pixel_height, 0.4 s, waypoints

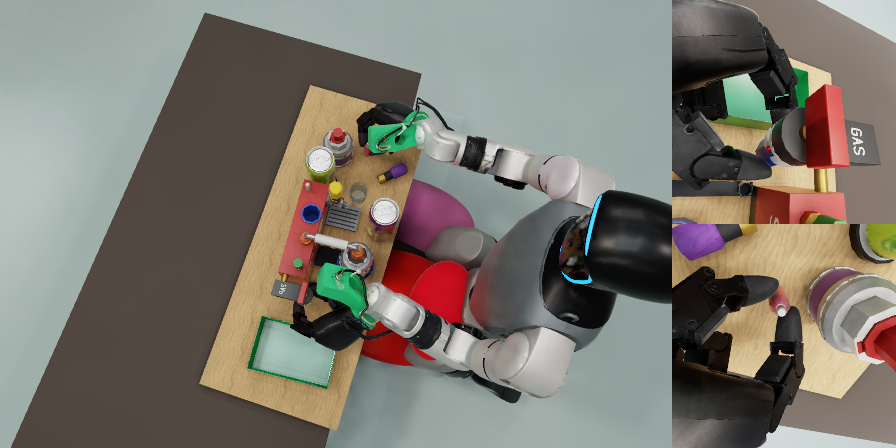R 67 1052 448, -36 87 -34, -69 0 72, 15, tips 5 76 130, 3 101 124, -42 41 60. L -58 985 116, -52 64 57, 75 1 66, 23, tips 5 -70 129, 1 -102 125, -42 -41 59. Camera 1110, 0 97 26, 100 0 0

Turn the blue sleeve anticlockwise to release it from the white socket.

R369148057499499499485t500500500i500500500 L307299117500500499477t500500500i500499500
